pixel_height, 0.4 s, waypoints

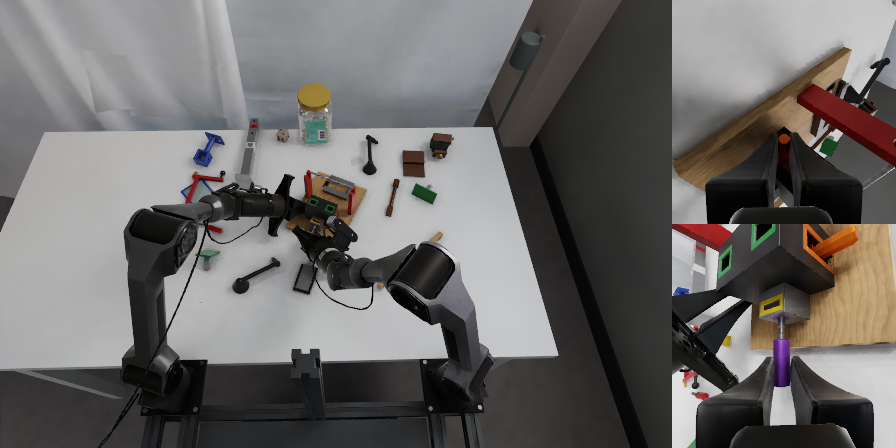R -56 912 481, -38 61 70, 64 72 -28, 12. L -82 913 580, 69 62 38, 30 -71 63, 9. Camera 951, 1 87 50, 100 -1 0

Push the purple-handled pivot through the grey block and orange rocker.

R310238040500502501488 L301206039500500500491
